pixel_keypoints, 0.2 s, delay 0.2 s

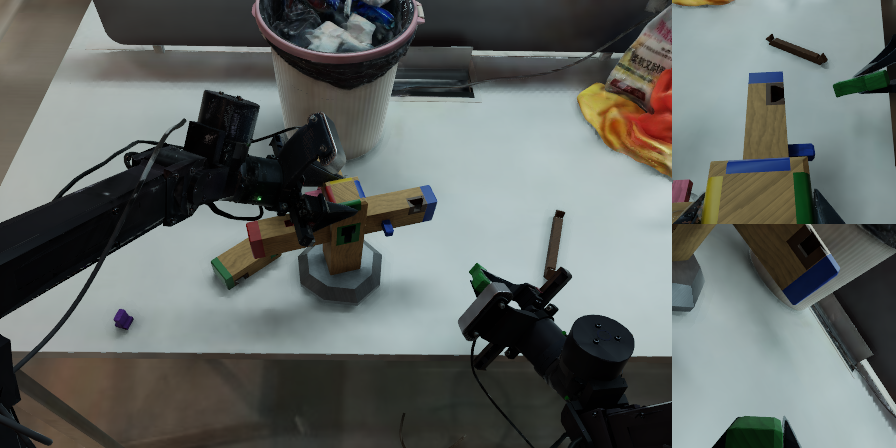R 203 80 713, -44 -58 68, 58 -77 -28, 18. L 8 -36 675, 84 10 54, 27 79 -56, 48. Camera 716, 2 -58 -81

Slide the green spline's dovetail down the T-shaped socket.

R690689483615600460624580457 L423439500511483506500436494
